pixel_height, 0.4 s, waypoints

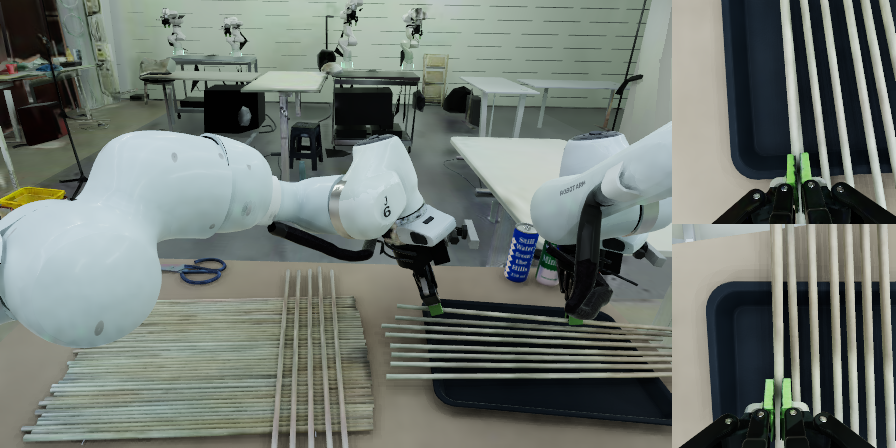R 457 496 625, 17 98 -2, -10 0 -100, 6. L 200 498 649, 38 92 -4, -10 0 -99, 7. Camera 554, 1 45 89, 100 -2 0

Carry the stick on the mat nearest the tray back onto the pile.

R573320048500500500514 L436309048500501500513
